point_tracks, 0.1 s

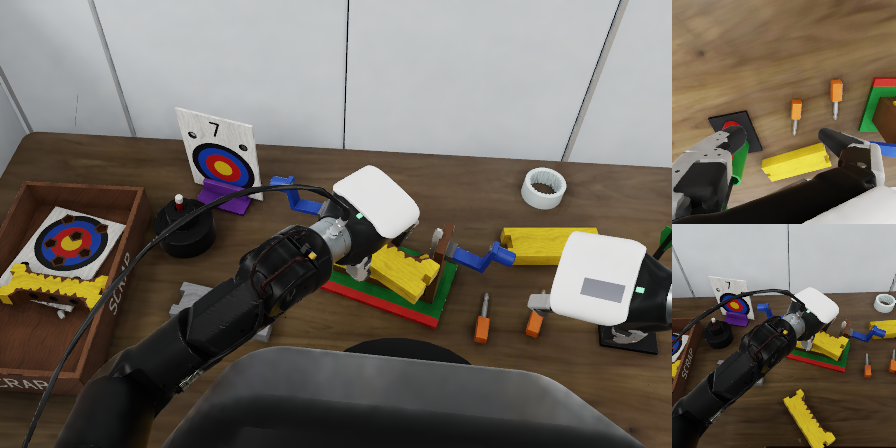R 280 113 719, 9 42 90, -92 -31 24, 63, tips -5 98 187, -5 180 181, -14 122 115, -33 124 111, -52 128 109. L 58 41 798, 12 49 87, 72 -64 26, 45, tips 10 110 183, 8 174 178, 17 123 114, 36 124 110, 55 128 108. Camera 815, 0 -61 -79
0: (607.6, 286.7, 0.611)
1: (612.1, 333.2, 0.710)
2: (540.6, 308.5, 0.729)
3: (-0.005, 0.098, 0.187)
4: (-0.005, 0.180, 0.181)
5: (-0.014, 0.122, 0.115)
6: (-0.033, 0.124, 0.111)
7: (-0.052, 0.128, 0.109)
10: (374.8, 208.3, 0.694)
11: (398.3, 239.0, 0.807)
12: (362.8, 272.1, 0.790)
13: (0.010, 0.110, 0.183)
14: (0.008, 0.174, 0.178)
15: (0.017, 0.123, 0.114)
16: (0.036, 0.124, 0.110)
17: (0.055, 0.128, 0.108)

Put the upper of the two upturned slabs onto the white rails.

0: (607.4, 286.6, 0.611)
1: (614.3, 333.9, 0.709)
2: (538.3, 307.7, 0.730)
3: (-0.005, 0.099, 0.187)
4: (-0.005, 0.179, 0.181)
10: (383.3, 161.0, 0.696)
11: (398.7, 203.6, 0.806)
12: (378.3, 227.5, 0.791)
